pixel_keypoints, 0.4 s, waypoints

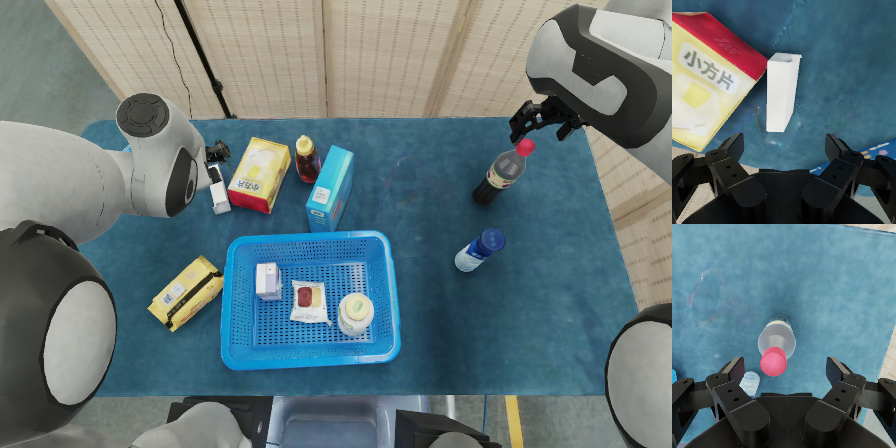R 390 -167 696, 0 38 92, 99 -10 4, 85. L -307 -130 824, -12 7 99, -92 36 -14, 85. Camera 843, 0 -36 -93

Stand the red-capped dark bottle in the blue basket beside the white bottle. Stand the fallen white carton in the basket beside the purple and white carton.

R723328530671390527704385525 L356404549360431549388418537
